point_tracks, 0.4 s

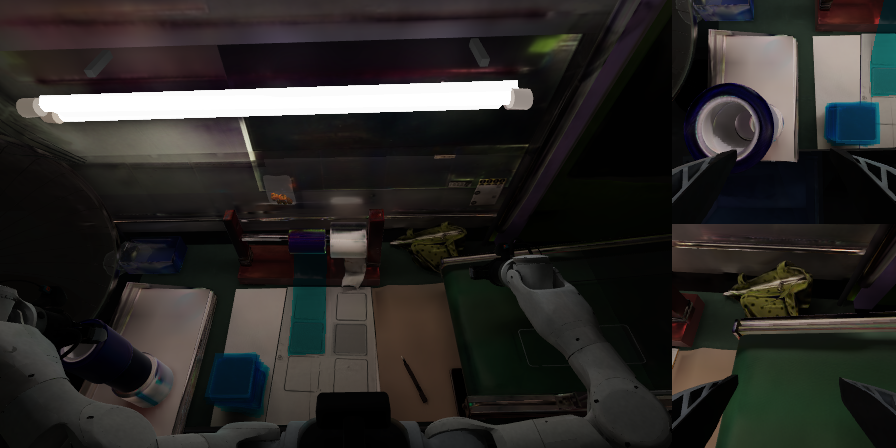R 462 146 1057, -1 6 100, 100 -7 1, 80. L -549 250 751, 3 41 91, 100 -1 -3, 76. Camera 1245, -3 -63 -77
0: (506.1, 275.0, 0.937)
1: (470.4, 272.8, 1.057)
2: (502.6, 270.6, 1.058)
10: (39.6, 331.9, 0.642)
11: (105.9, 338.7, 0.750)
12: (62.9, 338.6, 0.752)

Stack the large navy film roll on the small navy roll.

0: (506.2, 275.0, 0.937)
1: (470.4, 272.8, 1.057)
2: (502.6, 270.5, 1.058)
10: (38.5, 332.3, 0.632)
11: (106.7, 339.2, 0.740)
12: (61.4, 339.0, 0.743)
